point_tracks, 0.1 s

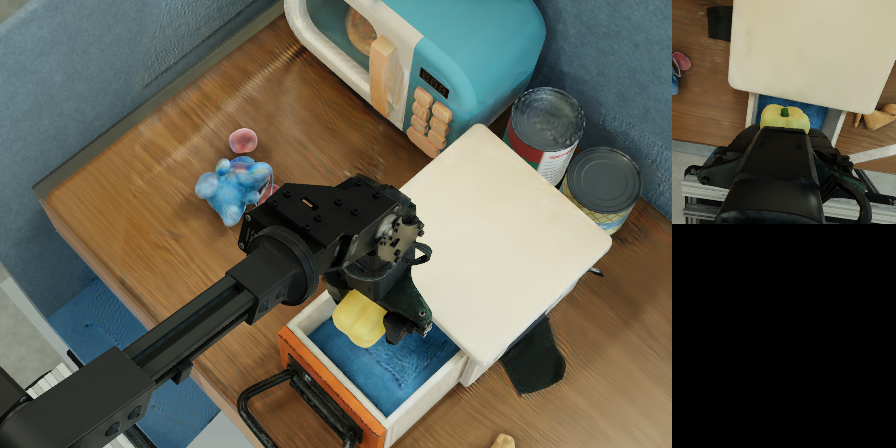R 26 63 773, -1 44 90, 81 53 -25, 40. Camera 847, 0 -42 -91
0: (377.3, 241.1, 0.665)
1: (337.9, 287.7, 0.781)
2: (404.1, 331.7, 0.766)

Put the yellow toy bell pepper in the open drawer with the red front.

0: (379.7, 267.8, 0.680)
1: (344.3, 312.0, 0.794)
2: (400.9, 352.3, 0.781)
